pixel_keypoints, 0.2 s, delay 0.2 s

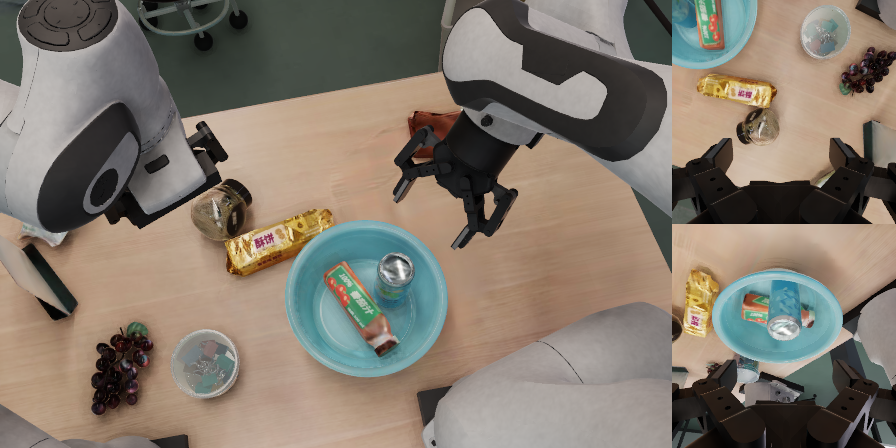R 115 -6 835, -40 70 60, 75 62 -24, 85. L -189 -31 787, 1 36 93, -83 52 -19, 85. Camera 992, 0 -36 -93

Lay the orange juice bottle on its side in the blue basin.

done
